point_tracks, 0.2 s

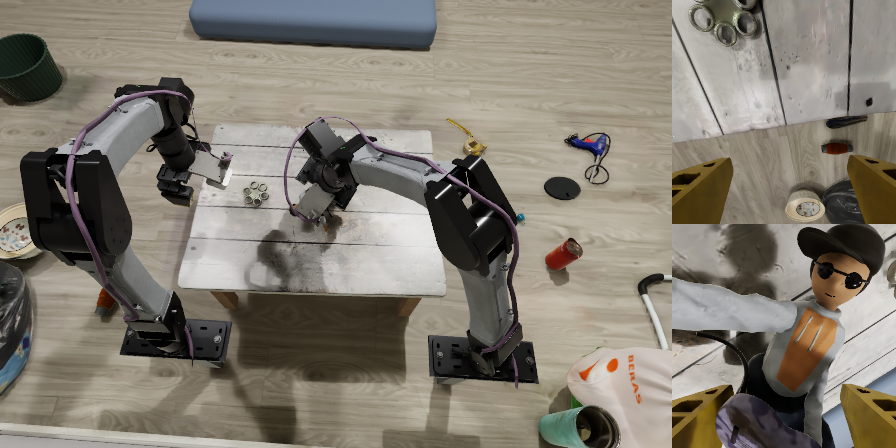R -32 -81 914, -24 13 96, -83 -54 -13, 72. L -309 -88 861, -1 46 89, -18 87 -45, 78. Camera 1137, 1 -45 -89
0: (334.5, 176.2, 0.799)
1: (338.7, 200.0, 0.920)
2: (305.5, 177.9, 0.908)
10: (175.1, 149.1, 0.755)
11: (186.5, 202.5, 0.839)
12: (202.0, 165.4, 0.883)

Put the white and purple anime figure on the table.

0: (332.1, 180.1, 0.811)
1: (341.1, 207.0, 0.932)
2: (300.4, 180.2, 0.920)
10: (175.2, 149.1, 0.754)
11: (186.3, 202.9, 0.839)
12: (202.2, 165.1, 0.884)
